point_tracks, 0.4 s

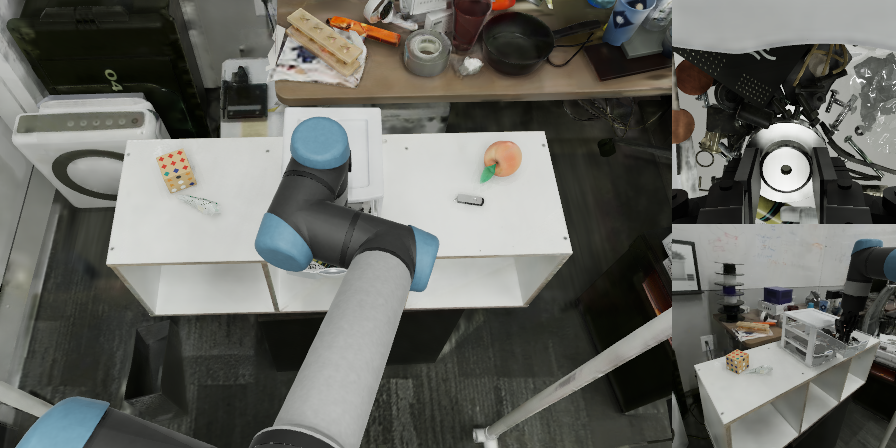R -19 27 1014, 1 46 89, 100 -2 0, 24. Camera 1053, 0 -46 -89
0: (323.3, 205.5, 0.908)
1: (312.4, 239.9, 1.014)
2: (337.8, 239.3, 1.015)

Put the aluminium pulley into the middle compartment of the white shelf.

0: (324.3, 199.8, 0.890)
1: (320.1, 235.0, 0.997)
2: (331.9, 234.8, 0.997)
